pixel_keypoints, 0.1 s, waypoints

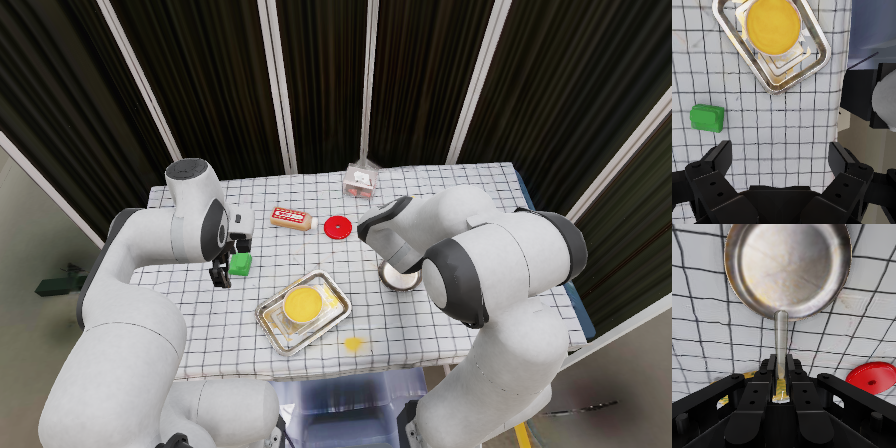R 204 49 1180, -7 19 98, -98 15 -10, 8. L -253 105 917, 0 61 79, 4 79 -61, 85. Camera 1108, 0 -57 -82

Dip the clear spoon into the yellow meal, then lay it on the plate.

R575515495568524496562525496
